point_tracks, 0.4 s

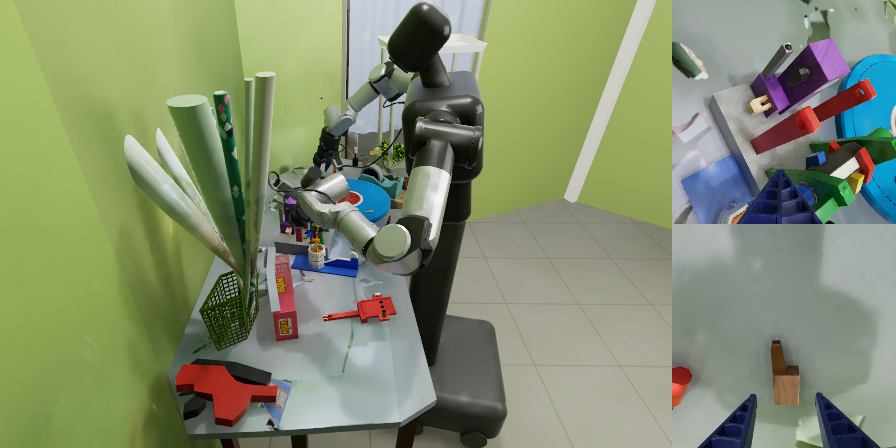R -64 -243 1847, -16 66 73, -82 33 -47, 40. L -111 -25 1268, -31 14 94, 59 -74 31, 0. Camera 886, 0 -82 -57
0: (325.6, 150.5, 1.759)
1: (327.5, 169.6, 1.861)
2: (316.6, 173.0, 1.833)
10: (310.4, 209.5, 1.155)
11: (302.8, 213.9, 1.271)
12: (298.9, 218.5, 1.264)

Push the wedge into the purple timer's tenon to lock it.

0: (325.4, 152.1, 1.765)
1: (327.2, 171.0, 1.867)
2: (316.3, 174.4, 1.839)
